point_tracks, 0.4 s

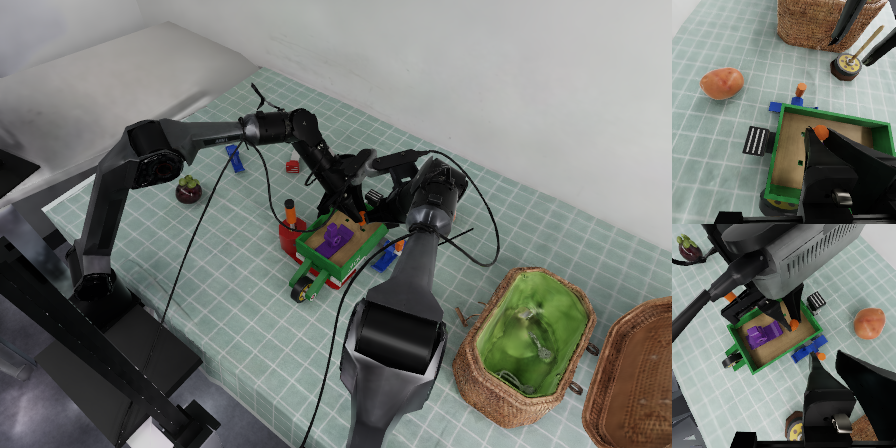R 107 -17 830, -17 19 97, 93 -28 22, 28. L 48 -21 908, 55 73 40, -49 67 -56, 16. Camera 826, -1 -62 -79
0: (414.6, 199.8, 0.714)
1: (381.2, 218.7, 0.825)
2: (404.3, 211.7, 0.835)
10: (327.0, 168.2, 0.860)
11: (355.3, 219.8, 0.898)
12: (363.4, 208.2, 0.919)

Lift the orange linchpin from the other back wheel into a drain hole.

0: (408.4, 193.0, 0.709)
1: (371.9, 215.3, 0.815)
2: (393.3, 205.0, 0.830)
10: (327.4, 167.2, 0.859)
11: (358.2, 215.8, 0.903)
12: (362.9, 208.9, 0.914)
